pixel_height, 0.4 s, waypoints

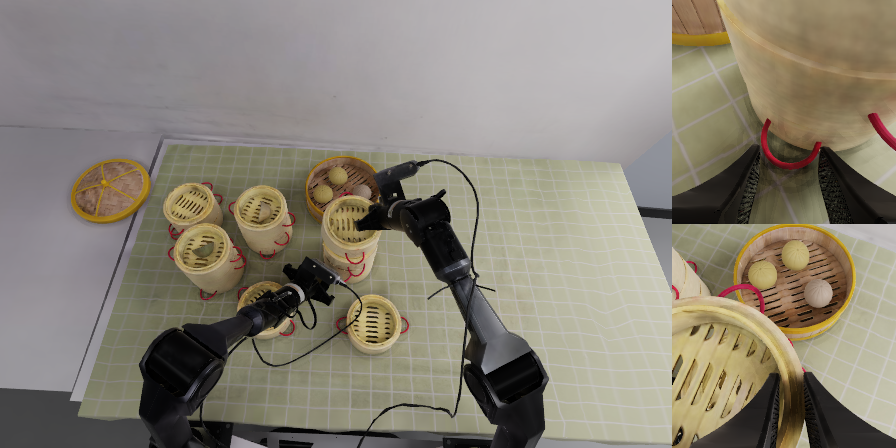R 97 692 392, -24 83 51, 92 2 40, 14. L -26 901 324, 44 67 59, 80 0 -60, 39. Camera 926, 1 89 46, 100 -1 0

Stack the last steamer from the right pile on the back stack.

R375215221500501498486 L322275024500499500461
